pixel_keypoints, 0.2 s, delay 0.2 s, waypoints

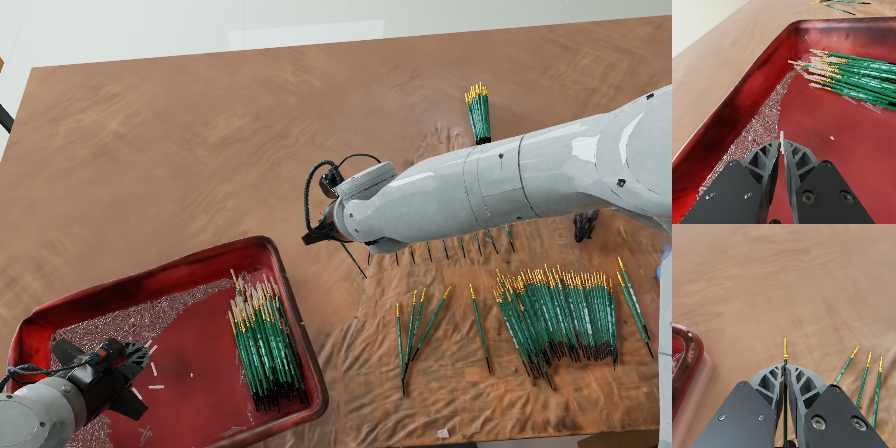R -6 7 797, -25 9 96, 87 -43 26, 4. L -299 194 677, 17 -13 98, 79 61 -6, 2. Camera 751, 0 -51 -86

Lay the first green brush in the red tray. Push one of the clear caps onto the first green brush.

R506497443475518444483508445 L262719484325663483317649480
